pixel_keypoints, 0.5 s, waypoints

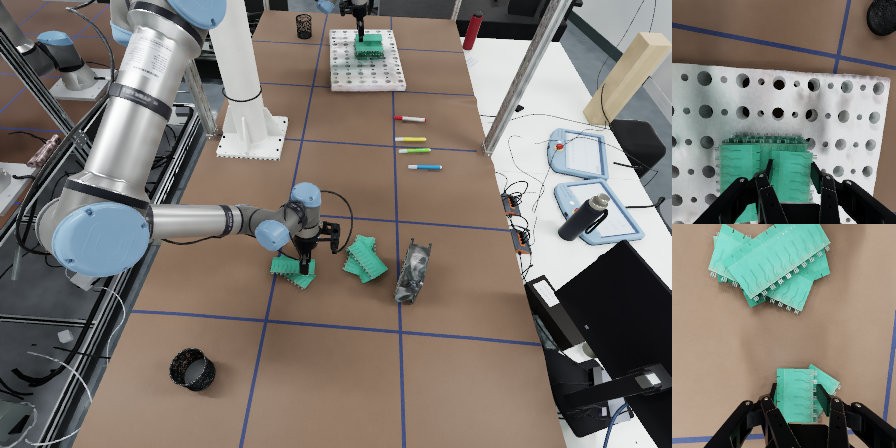R -98 129 1107, -7 66 74, -3 75 -67, 65. L 129 -979 1798, 9 52 85, -4 -85 52, 60. Camera 1004, 1 -58 -82

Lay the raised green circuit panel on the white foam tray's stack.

R471527506472543508470579503 L523188503524221498524227508
